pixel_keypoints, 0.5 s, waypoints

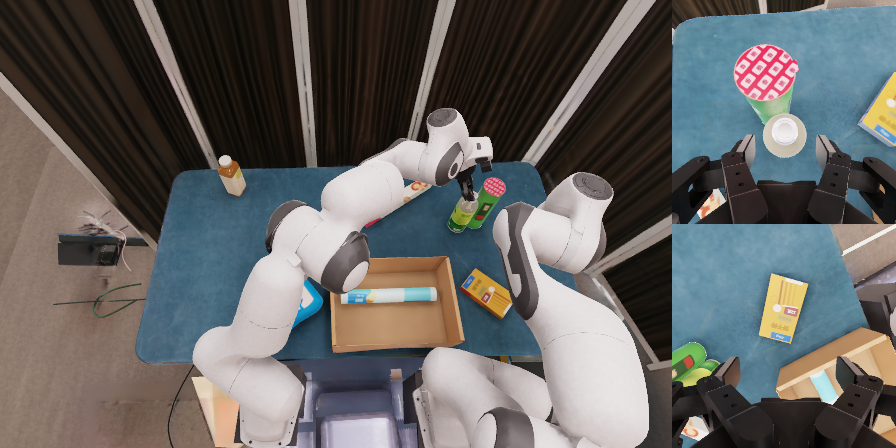R 461 84 974, 1 47 88, -45 79 -41, 85. L 401 -107 1151, 46 44 77, -6 88 -47, 56. Camera 1205, -1 -47 -88

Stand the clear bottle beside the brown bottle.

R702519500 L627426530637473527634442526
